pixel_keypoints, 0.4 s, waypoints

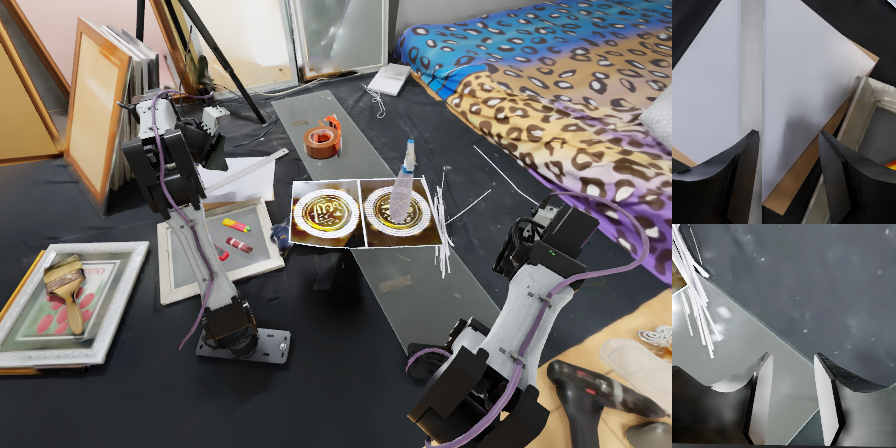R 382 94 681, 32 -4 95, 88 37 -28, 33. L -333 -179 898, 52 9 85, 66 59 -47, 48. Camera 722, 0 -61 -79

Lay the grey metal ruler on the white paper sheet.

R687581500663558498684570501 L347389498392418496380398501
